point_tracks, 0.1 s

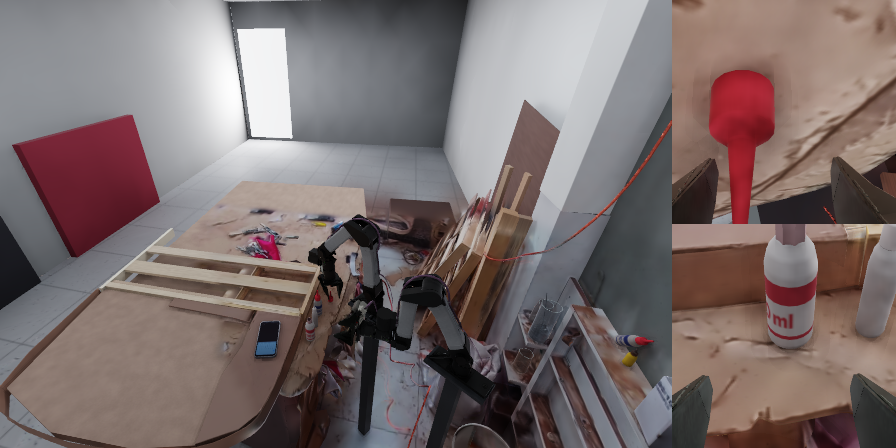R 12 408 1202, -96 -14 26, 30 -48 83, 60. L -12 342 1461, 7 89 44, 95 -20 24, 48. Camera 1064, 0 -86 -50
0: (369.4, 336.0, 1.171)
1: (336.0, 336.8, 1.169)
2: (342.0, 321.2, 1.235)
10: (331.4, 275.6, 1.408)
11: (340.3, 294.5, 1.469)
12: (326.6, 298.2, 1.453)

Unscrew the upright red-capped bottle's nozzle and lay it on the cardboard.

0: (369.4, 336.0, 1.171)
1: (336.0, 336.8, 1.169)
2: (341.9, 321.2, 1.235)
10: (329.7, 263.0, 1.387)
11: (337.2, 282.1, 1.456)
12: (323.2, 285.2, 1.437)
